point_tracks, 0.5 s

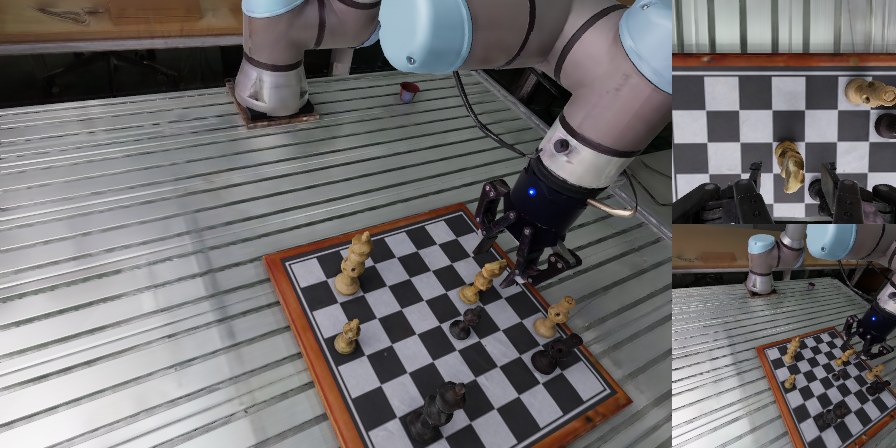R 210 55 535, -16 65 74, 42 72 -55, 52. Camera 500, 16 -65 -74
0: (544.1, 202.3, 0.446)
1: (478.4, 245.0, 0.555)
2: (513.2, 287.3, 0.516)

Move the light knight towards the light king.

0: (528.0, 221.7, 0.470)
1: (468.8, 259.8, 0.578)
2: (499.6, 299.3, 0.541)
